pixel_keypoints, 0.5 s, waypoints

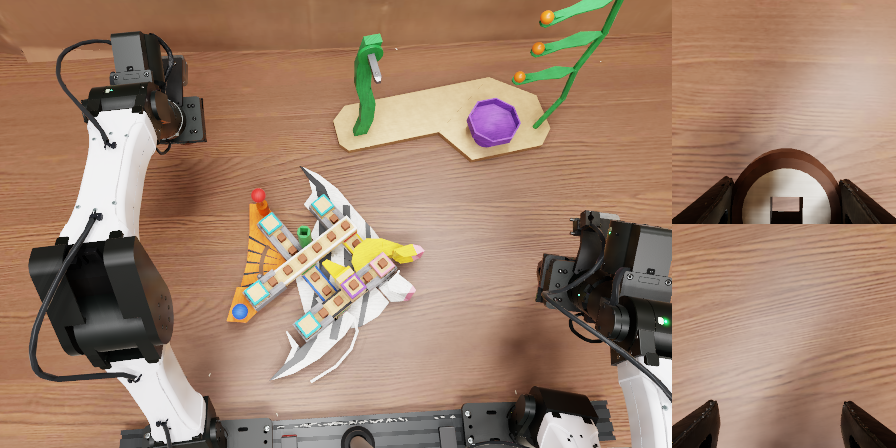R 333 71 734, 6 -14 99, 99 12 -5, 59. L -254 -167 839, -1 -11 99, 100 -7 0, 51. Camera 888, 0 -34 -94

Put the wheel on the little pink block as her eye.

R763606497698565497755575496 L451437426453427436436438432
